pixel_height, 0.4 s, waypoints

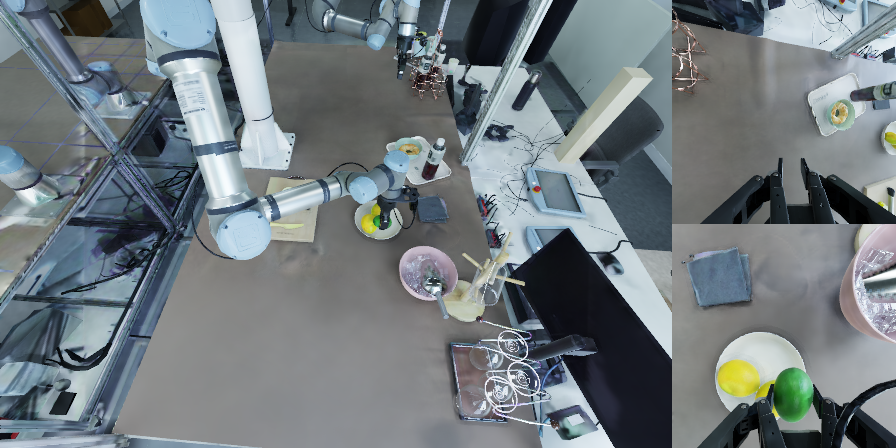R 186 902 641, 0 100 -1, -12 -1 -99, 56. L 326 757 1433, -3 96 -29, -7 -29 -96, 30. Camera 1001, 1 82 57, 100 -1 0

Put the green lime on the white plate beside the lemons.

R390218072500511500460 L400076244500500500499
